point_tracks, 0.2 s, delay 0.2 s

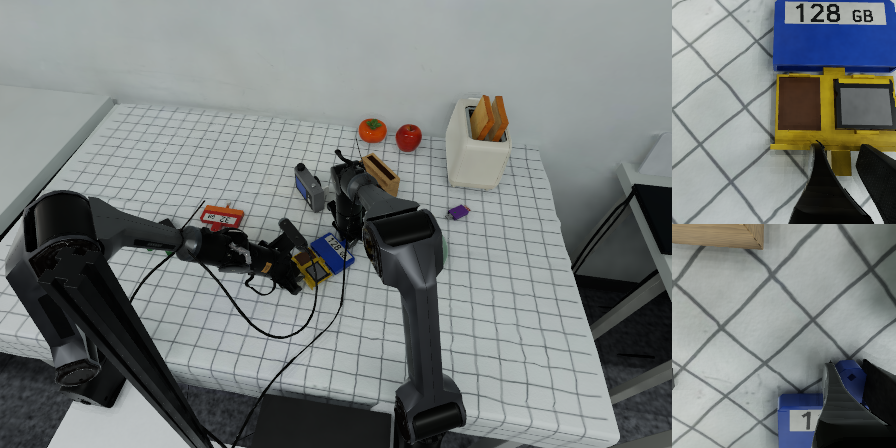R 33 40 927, 2 61 79, 61 62 -50, 20. L -92 109 863, 40 27 87, 60 65 -48, 28. Camera 766, 1 -62 -78
0: (349.7, 208.9, 0.833)
1: (344.4, 235.3, 0.937)
2: (354.6, 245.8, 0.917)
10: (265.6, 262.0, 0.758)
11: (301.3, 279.3, 0.851)
12: (289.8, 264.5, 0.874)

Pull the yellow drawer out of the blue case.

0: (351.0, 208.1, 0.834)
1: (348.2, 237.2, 0.934)
2: (353.3, 242.4, 0.924)
10: (267.8, 261.1, 0.758)
11: (303.3, 278.5, 0.852)
12: (291.3, 263.1, 0.875)
